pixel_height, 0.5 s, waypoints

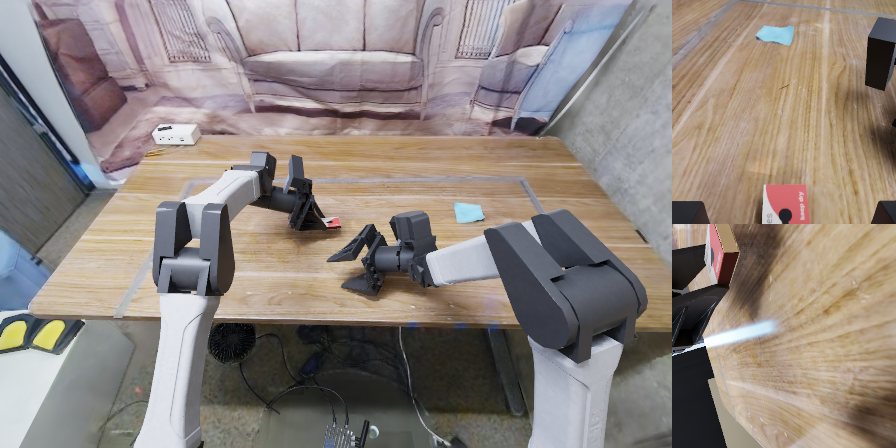R -1 581 401, -80 49 36, 40 87 -29, 73. L -45 581 555, 91 41 11, 14 -5 -99, 32. Camera 626, -1 73 69, 100 1 0

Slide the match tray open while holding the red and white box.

R339273045500500500501 L313257046506541515497
